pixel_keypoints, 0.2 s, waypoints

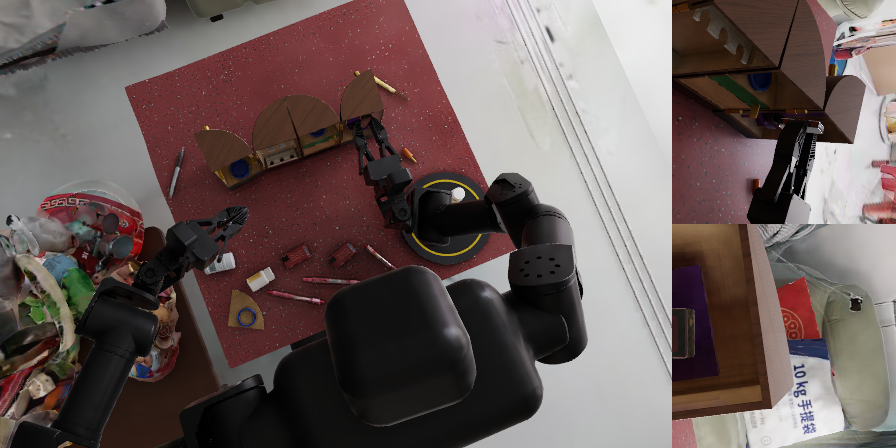R 68 -235 1252, -33 -94 13, 94 -30 18, 23. L -196 -21 1106, 64 -55 55, 69 71 -9, 0. Camera 1349, 0 -13 -99

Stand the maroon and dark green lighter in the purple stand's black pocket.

R545416504523348505532345504 L362534501410491501403481501
